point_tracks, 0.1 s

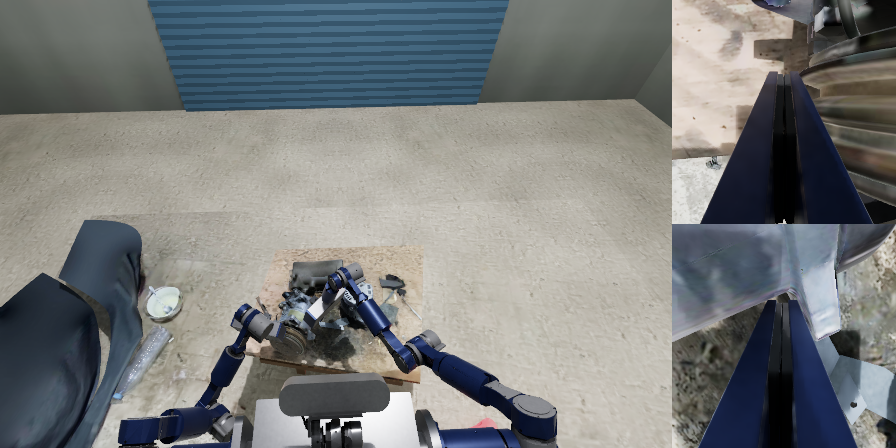R -61 339 1265, -19 56 81, 65 -54 53, 0. L -234 388 1212, 6 48 87, 97 18 -16, 0. Camera 1230, 0 -68 -73
0: (324.6, 305.4, 1.168)
1: (317.3, 319.6, 1.259)
2: (321.1, 315.8, 1.270)
10: (260.1, 328.1, 1.107)
11: (271.3, 336.5, 1.210)
12: (265.9, 335.2, 1.213)

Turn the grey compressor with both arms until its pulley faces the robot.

0: (325.1, 302.2, 1.176)
1: (318.0, 316.2, 1.268)
2: (321.8, 312.5, 1.279)
10: (264.7, 331.3, 1.099)
11: (275.2, 339.3, 1.203)
12: (269.6, 338.2, 1.206)
